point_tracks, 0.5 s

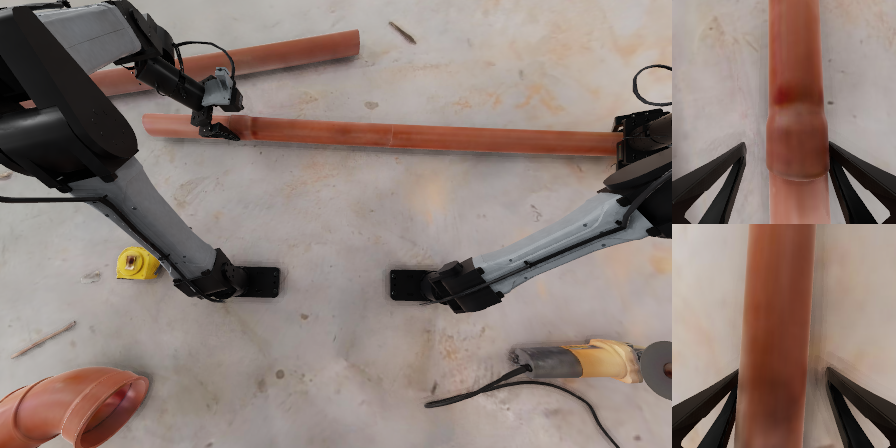R 722 -192 556, 44 -4 90, 4 100 2, 85. L -255 -263 558, 50 14 85, -6 99 -12, 84. Camera 549, -1 -16 -99
0: (660.5, 133.0, 0.449)
1: (618.4, 128.2, 0.555)
2: (618.9, 169.4, 0.557)
10: (185.1, 90.2, 0.455)
11: (233.9, 140.4, 0.551)
12: (238.7, 102.5, 0.564)

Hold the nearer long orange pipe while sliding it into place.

0: (663.0, 130.5, 0.446)
1: (623.9, 123.7, 0.548)
2: (618.4, 166.1, 0.557)
10: (181.1, 95.5, 0.464)
11: (226.9, 146.1, 0.561)
12: (232.5, 109.5, 0.579)
